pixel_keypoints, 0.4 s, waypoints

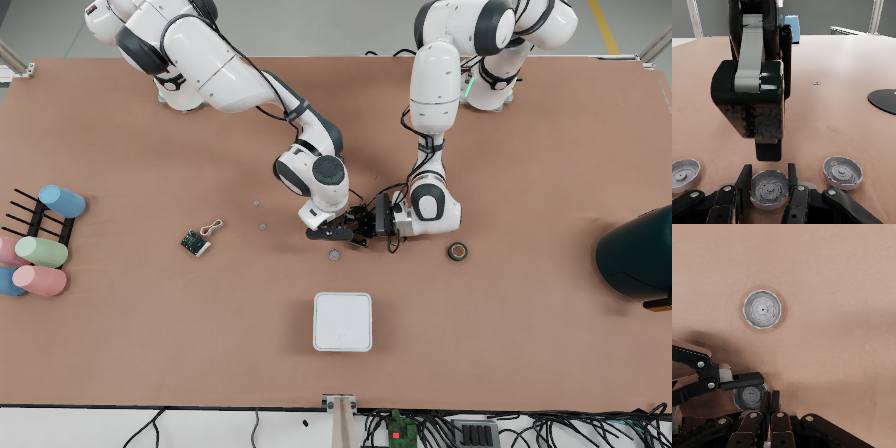R -9 6 1087, 1 34 94, -100 -4 3, 5. L 12 13 1106, -94 9 34, 3 -94 33, 35. Camera 1061, -1 -33 -94

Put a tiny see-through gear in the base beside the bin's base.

R501484505504505505499505505 L541501500504502495503511505
